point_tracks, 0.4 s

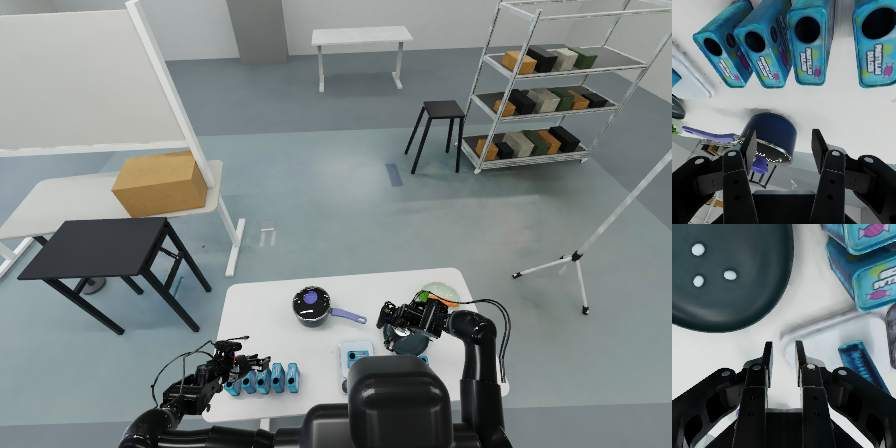R 207 467 1184, -18 61 77, -38 68 -63, 23. L -272 495 1084, 39 18 90, -92 2 40, 56. Camera 1296, -3 -69 -73
0: (397.7, 330.3, 1.091)
1: (388.9, 335.3, 1.197)
2: (386.0, 345.1, 1.170)
10: (239.7, 367.0, 0.976)
11: (253.9, 356.8, 1.099)
12: (270.7, 360.2, 1.069)

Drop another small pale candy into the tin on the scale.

0: (407.0, 323.7, 1.149)
1: (400.6, 329.1, 1.255)
2: (396.2, 337.7, 1.231)
10: (239.7, 367.0, 0.976)
11: (253.8, 356.8, 1.099)
12: (270.7, 360.2, 1.069)
